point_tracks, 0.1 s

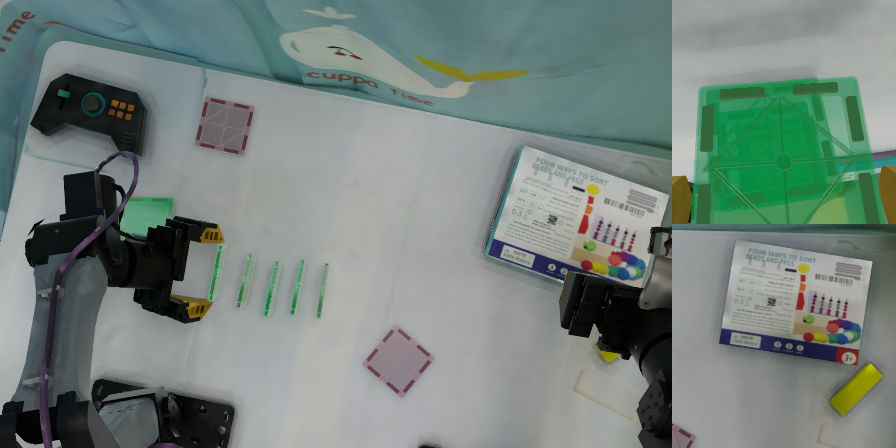R 304 69 783, 9 -38 92, 99 17 -3, 93. L -169 62 1008, 65 11 75, 19 -98 -2, 74. Camera 1087, 1 -9 -100
0: (668.4, 353.2, 0.672)
1: (577.1, 281.5, 0.784)
2: (686.5, 300.1, 0.782)
10: (131.0, 264.7, 0.918)
11: (215.0, 236.0, 1.007)
12: (202.1, 305.6, 1.008)

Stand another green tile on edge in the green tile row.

0: (668.5, 353.3, 0.672)
1: (577.1, 281.5, 0.784)
2: (686.6, 300.2, 0.781)
10: (132.1, 267.5, 0.926)
11: (215.5, 243.6, 1.014)
12: (204.4, 304.2, 1.015)
